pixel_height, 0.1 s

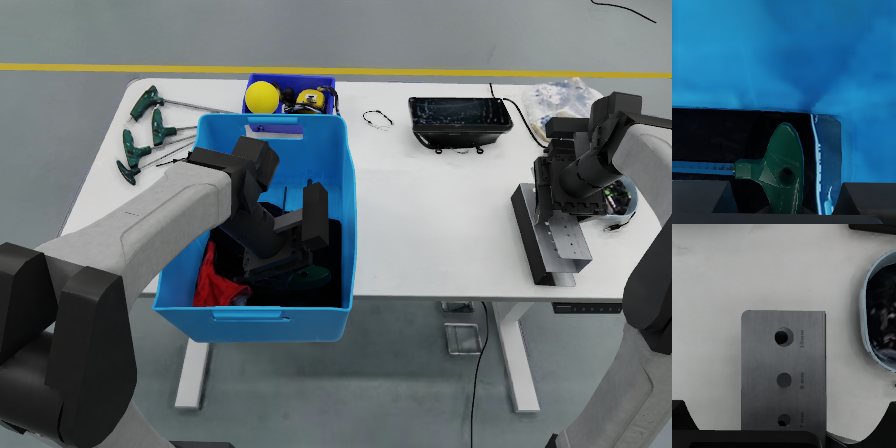R 399 617 444, 2 94 35, 100 -1 -2, 52. L -78 610 324, 49 87 -2, 3 -4 -100, 23. Camera 685, 2 82 58, 100 -2 0

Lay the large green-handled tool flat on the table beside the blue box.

R548219066504496501459 L284273086502502497477
